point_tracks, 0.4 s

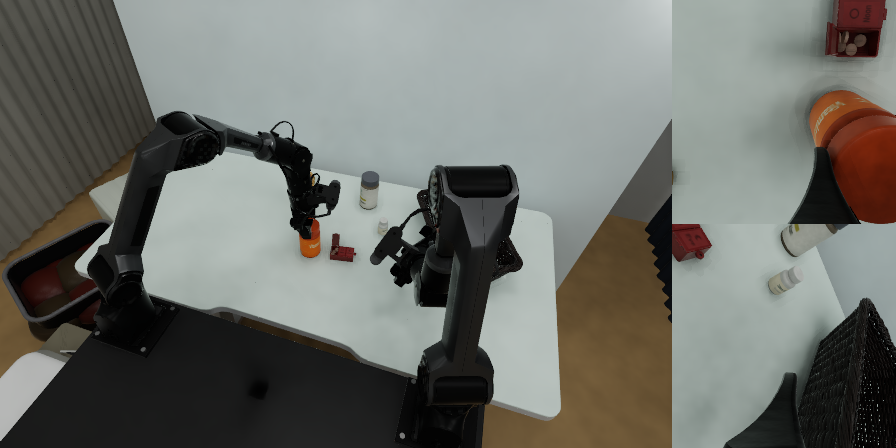R 176 52 933, 6 -26 96, 56 -79 -25, 79. L -69 6 1045, 13 71 70, -12 71 -70, 52. Camera 846, 1 -70 -72
0: (420.8, 266.1, 0.817)
1: (400.3, 263.6, 0.945)
2: (427.0, 229.7, 0.920)
10: (299.8, 190.5, 0.961)
11: (306.3, 236.8, 1.020)
12: (311.1, 216.7, 1.070)

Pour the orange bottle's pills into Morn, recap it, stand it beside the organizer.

0: (420.8, 266.1, 0.817)
1: (400.2, 263.9, 0.945)
2: (427.0, 229.6, 0.920)
10: (299.5, 191.3, 0.963)
11: (304.6, 243.1, 1.008)
12: (312.0, 212.4, 1.085)
